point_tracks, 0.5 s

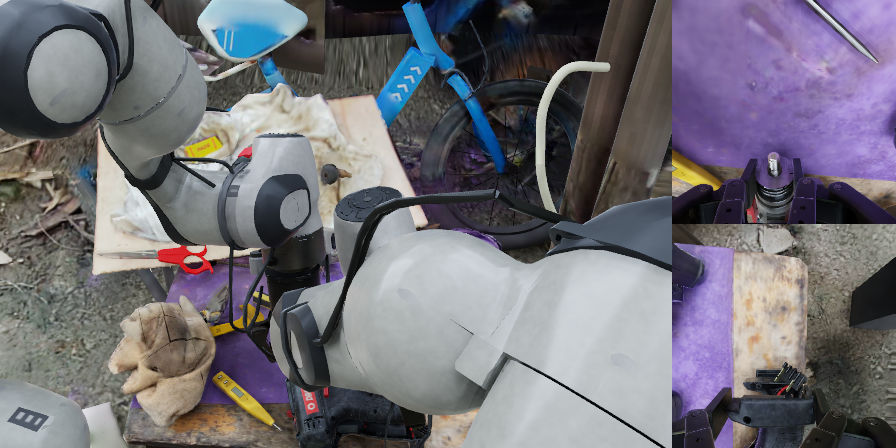R 103 231 971, 20 73 66, 3 67 -75, 70. L -46 219 1073, 9 95 31, 98 -14 15, 33. Camera 913, 0 -74 -68
0: (400.5, 341.8, 0.892)
1: (409.9, 370.4, 1.005)
2: (417.5, 427.8, 0.937)
10: (295.9, 298.3, 1.036)
11: (322.3, 370.4, 1.077)
12: (286.8, 376.6, 1.069)

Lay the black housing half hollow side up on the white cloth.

0: (431.2, 312.6, 0.876)
1: (421.8, 363.9, 0.970)
2: (424.5, 393.9, 0.930)
10: (279.9, 275.7, 1.030)
11: (319.2, 344.5, 1.074)
12: (271.9, 354.6, 1.069)
